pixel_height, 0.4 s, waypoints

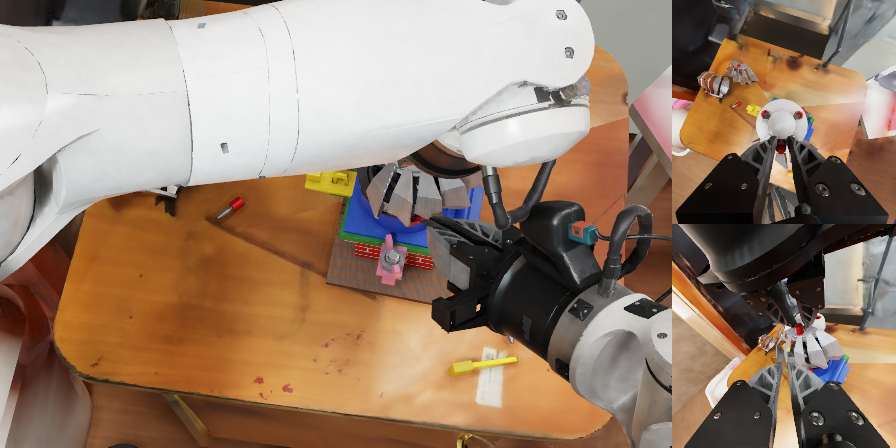R 82 702 286, -58 47 66, 81 33 48, 8. L 74 691 357, -8 95 30, 98 1 20, 13. Camera 924, 0 92 39, 100 0 0

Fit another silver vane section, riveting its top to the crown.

R438237222500500500499 L441144234500460500501
